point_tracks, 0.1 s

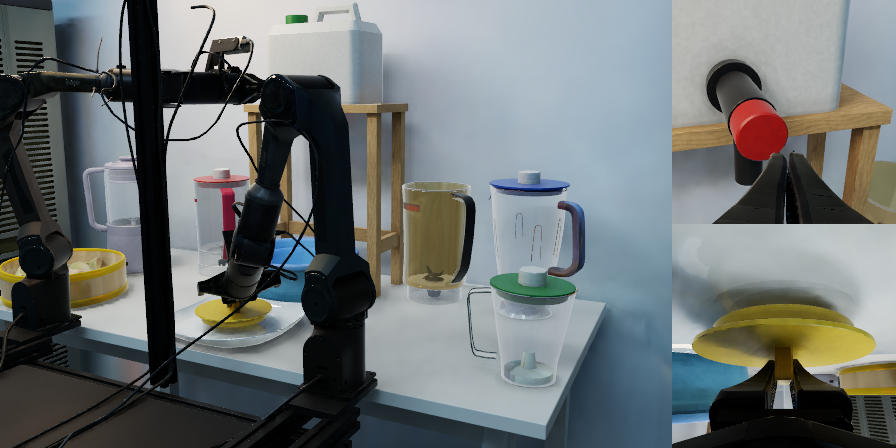R -187 136 1252, -26 46 85, -94 7 -32, 12. L -129 -261 1318, 74 -13 66, 67 13 -73, 0. Camera 421, -1 -98 -18
0: (242.9, 272.4, 1.150)
1: (242.1, 297.8, 1.258)
2: (224.8, 299.6, 1.247)
10: (215.3, 88.1, 1.239)
11: (271.9, 88.2, 1.311)
12: (265.6, 88.3, 1.325)

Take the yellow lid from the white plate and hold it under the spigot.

0: (243.3, 255.6, 1.152)
1: (234.5, 282.7, 1.256)
2: (223.8, 283.8, 1.248)
10: (215.4, 88.2, 1.239)
11: (271.9, 88.3, 1.311)
12: (265.6, 88.5, 1.325)
